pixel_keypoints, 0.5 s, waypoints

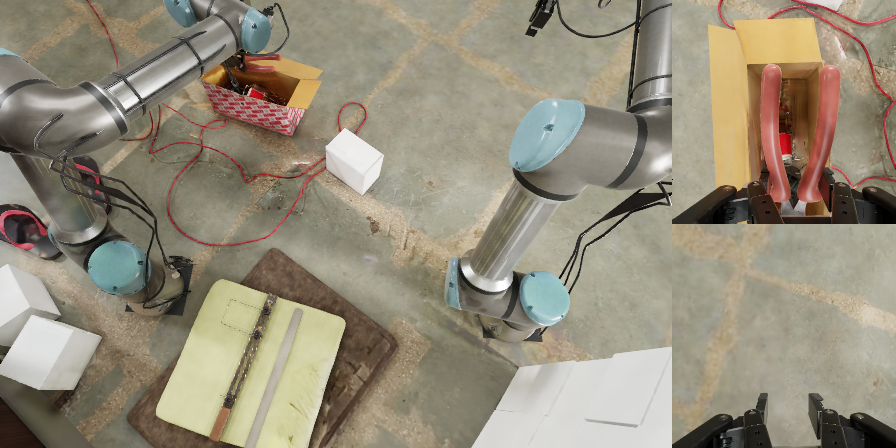R 484 -488 1000, -1 38 93, -36 86 -36, 42. L -244 -446 1114, -5 35 94, -39 86 -34, 50. Camera 1099, 1 -38 -93

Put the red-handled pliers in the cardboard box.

R720140500697192499693215501 L408249594412299591416288578
